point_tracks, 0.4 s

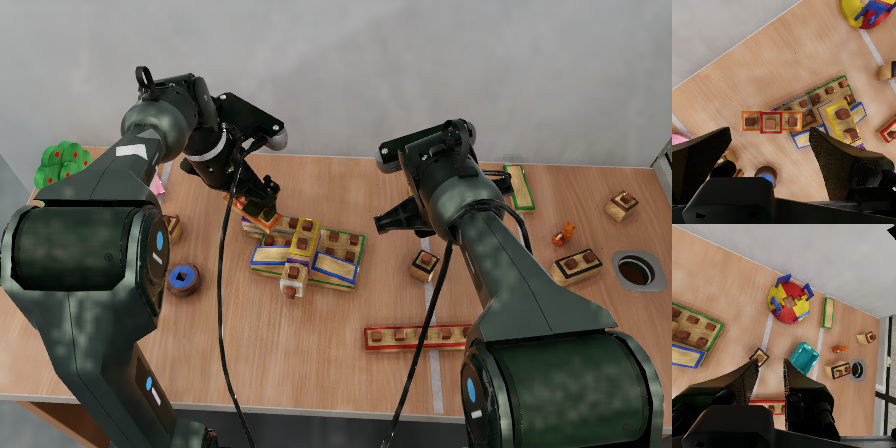R 142 -6 717, 18 23 95, 95 -29 -11, 29. L -136 -43 778, 17 41 90, 78 49 -38, 99. Camera 712, 0 -58 -81
0: (442.4, 193.7, 0.603)
1: (424.3, 224.7, 0.720)
2: (459.7, 214.2, 0.714)
10: (210.6, 150.6, 0.670)
11: (272.6, 214.3, 0.755)
12: (213.8, 175.5, 0.800)

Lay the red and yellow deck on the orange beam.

0: (443.9, 177.9, 0.632)
1: (431.1, 204.9, 0.751)
2: (466.3, 205.6, 0.738)
10: (210.8, 150.9, 0.670)
11: (272.8, 214.8, 0.755)
12: (213.6, 175.8, 0.800)
